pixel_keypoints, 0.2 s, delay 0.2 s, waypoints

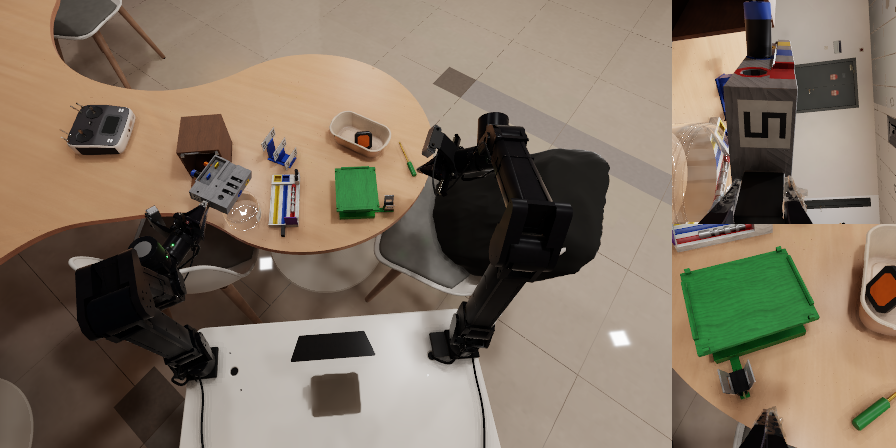R 214 -134 924, -71 7 70, 35 -83 43, 0. L -328 -37 922, 37 -79 50, 18 -46 -87, 22. Camera 927, -1 -47 -88

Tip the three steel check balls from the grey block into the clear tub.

R631406499584424499586415499 L335538503364476511365482491
